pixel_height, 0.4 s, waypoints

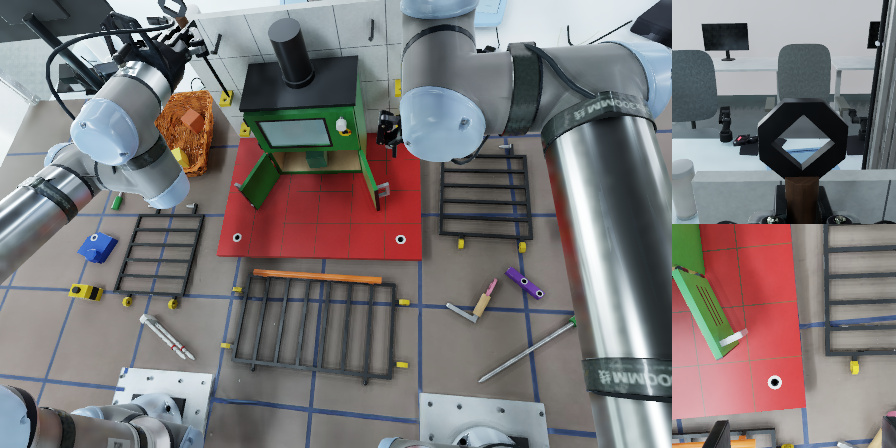R 62 559 359, -1 100 2, 99 1 -14, 88. L -344 419 582, 7 27 96, 100 0 -7, 18. Camera 895, -15 91 38, 99 16 0

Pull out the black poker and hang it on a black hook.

L221085358500500500482
